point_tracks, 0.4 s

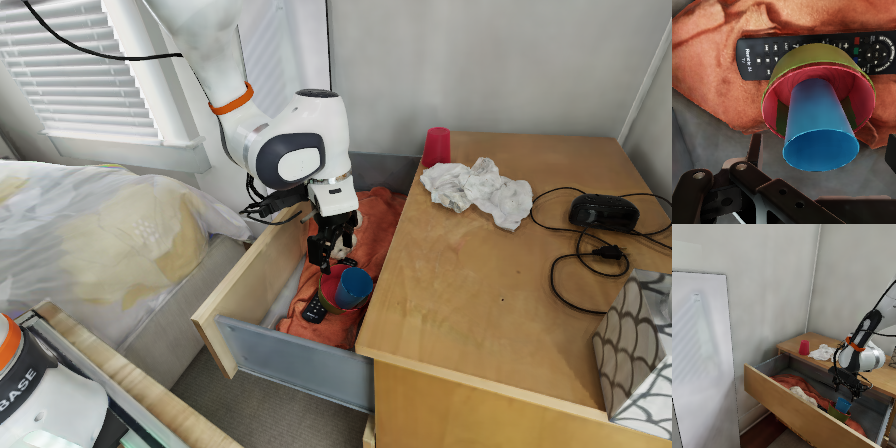R 3 76 714, 9 81 58, 52 -54 66, 88. Camera 423, -9 -80 -59
0: (331.9, 213.3, 0.644)
1: (323.6, 276.1, 0.678)
2: (349.9, 245.2, 0.750)

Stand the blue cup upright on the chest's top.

0: (336.7, 218.2, 0.652)
1: (328.6, 279.6, 0.688)
2: (354.2, 248.1, 0.759)
